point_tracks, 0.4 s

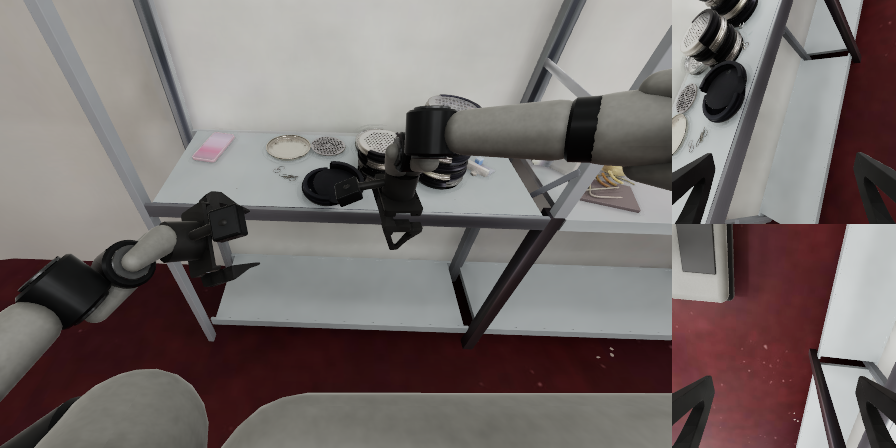R 103 6 641, -6 71 70, -9 -70 70, 89. L -149 24 558, 63 -1 78, 23 96 -17, 89. Base. Camera 618, 2 -71 -71
0: (401.3, 177.0, 0.557)
1: (395.3, 248.7, 0.602)
2: (383.7, 208.3, 0.679)
10: (175.3, 241.7, 0.465)
11: (253.2, 269.8, 0.548)
12: (241.2, 207.2, 0.567)
base: (0.000, 0.000, 0.000)

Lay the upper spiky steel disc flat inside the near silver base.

0: (401.3, 177.1, 0.557)
1: (395.2, 248.7, 0.602)
2: (383.6, 208.3, 0.679)
10: (175.1, 241.7, 0.465)
11: (253.1, 269.7, 0.548)
12: (241.1, 207.1, 0.567)
base: (0.019, 0.005, 0.000)
